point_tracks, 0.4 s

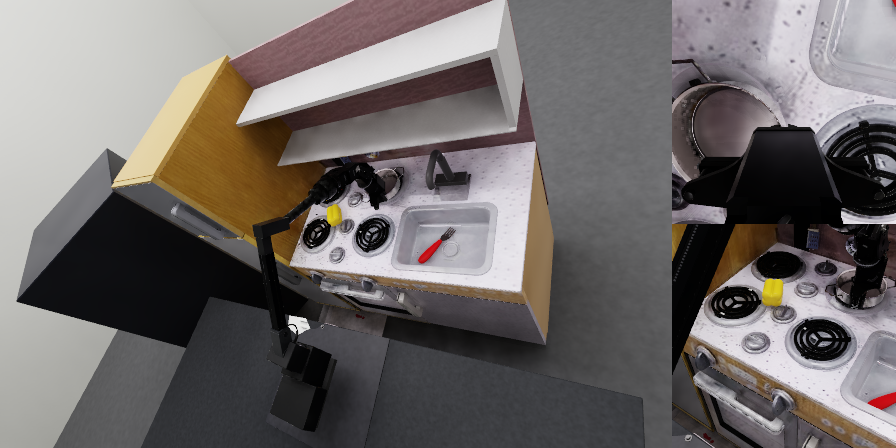R 127 -73 939, 55 36 75, -5 91 -40, 6. Camera 731, -54 -48 -69
0: (360.5, 177.5, 0.849)
1: (382.0, 193.4, 0.945)
2: (382.0, 201.9, 0.934)

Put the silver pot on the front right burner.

0: (359.4, 177.0, 0.845)
1: (381.3, 193.3, 0.939)
2: (381.4, 199.7, 0.932)
